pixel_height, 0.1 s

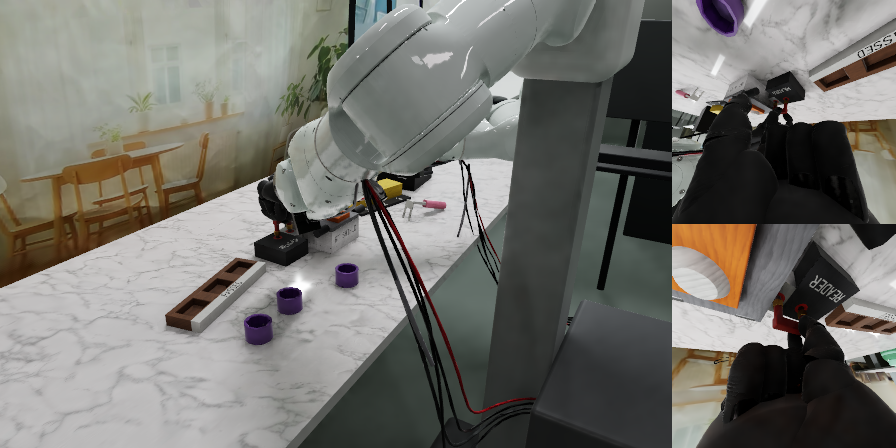R -129 423 1027, -35 80 -48, 82 2 -58, 10, tips 10 -125 195, 6 -149 193, -9 -122 125, 3 -126 100, 12 -121 79. L -63 369 905, 37 76 53, -82 0 58, 35, tips -25 117 220, -20 160 201, -22 125 120, -8 126 111, 4 126 102. Camera 496, 0 39 92, 100 1 0

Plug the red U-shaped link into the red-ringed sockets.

R278223065499500500490t500500500i500500500 L304218127500500500499t500500500
